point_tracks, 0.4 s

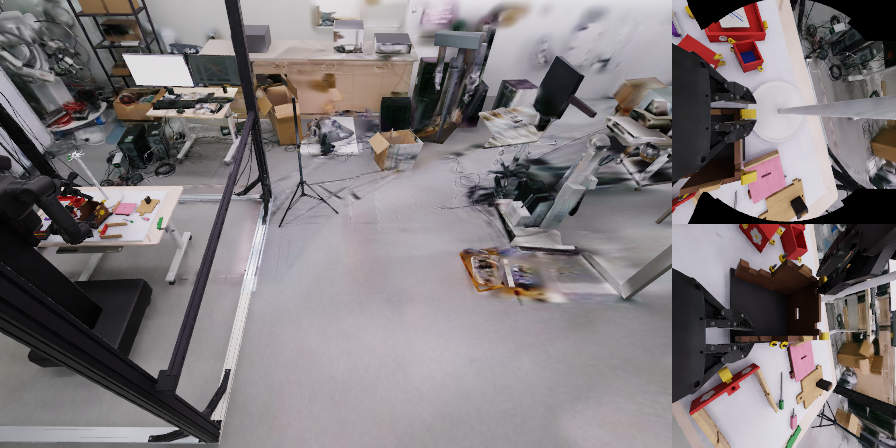R -1685 -2 2253, 21 -4 98, 96 21 -19, 24. L -1768 -187 2317, 13 24 96, 96 21 -18, 33. Camera 1713, 0 -67 -74
0: (77.4, 224.4, 2.136)
1: (91.9, 223.1, 2.258)
2: (97.0, 224.4, 2.249)
10: (74.3, 192.3, 2.201)
11: (92.5, 198.6, 2.312)
12: (86.4, 197.1, 2.322)

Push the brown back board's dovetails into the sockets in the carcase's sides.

0: (77.4, 224.4, 2.136)
1: (91.8, 223.1, 2.258)
2: (97.1, 224.4, 2.249)
10: (74.3, 192.0, 2.199)
11: (92.7, 198.2, 2.310)
12: (86.6, 196.8, 2.320)
